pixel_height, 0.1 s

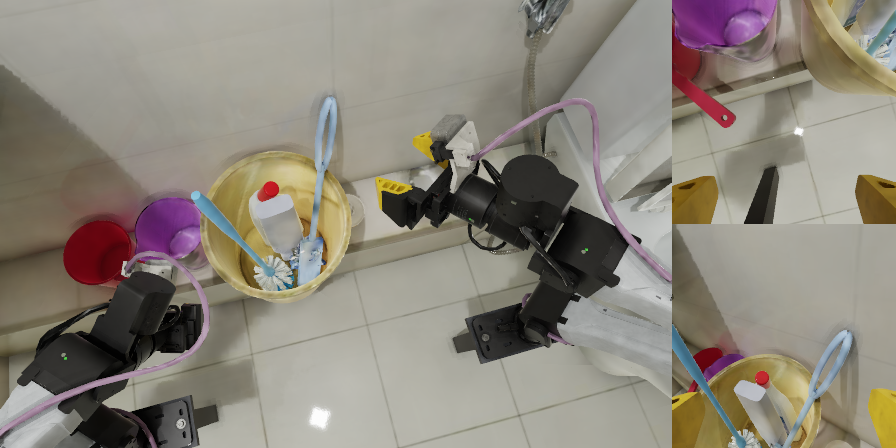R 90 569 274, -77 25 58, 63 17 76, 85. L -268 755 99, 0 91 41, 100 1 -2, 70. Camera 1078, 0 95 31, 100 0 0

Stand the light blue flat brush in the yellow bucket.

R407174486496501484499 L170313324500500500501
